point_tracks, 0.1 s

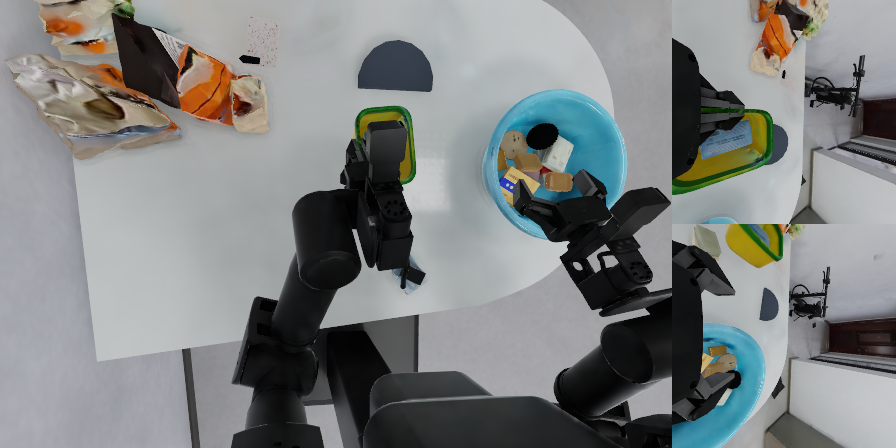R 360 -89 644, -20 -83 51, 98 -16 13, 107. L 39 -129 642, -16 -68 71, 99 -11 12, 6. Camera 837, 13 3 -99
0: (581.6, 231.2, 0.583)
1: (510.4, 177.9, 0.636)
2: (576.6, 167.6, 0.653)
10: (374.9, 192.8, 0.556)
11: (365.8, 148.6, 0.643)
12: (350.9, 150.0, 0.640)

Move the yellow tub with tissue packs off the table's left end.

10: (390.0, 179.2, 0.559)
11: (379.4, 137.3, 0.645)
12: (368.1, 137.6, 0.643)
